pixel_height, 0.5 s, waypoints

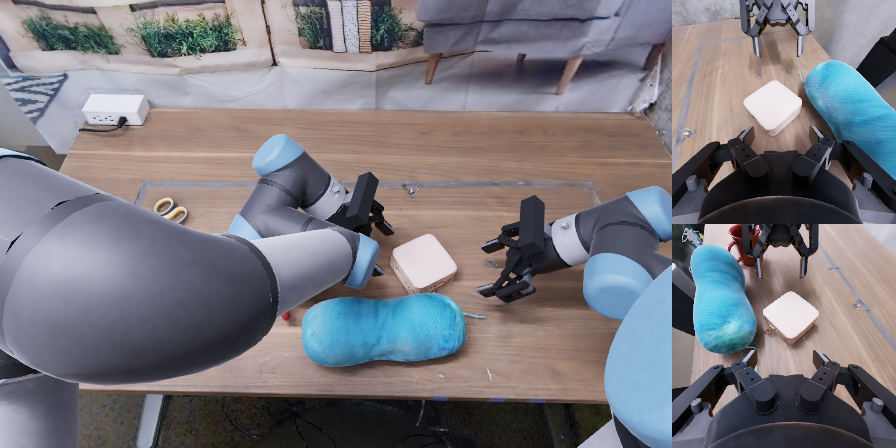R 271 713 411, -56 81 16, 27 -1 96, 85. L 91 721 454, 65 74 -16, -27 3 -96, 85. Camera 795, 0 81 58, 100 0 0

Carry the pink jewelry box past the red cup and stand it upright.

R479266078500502503500 L389249066497502497500
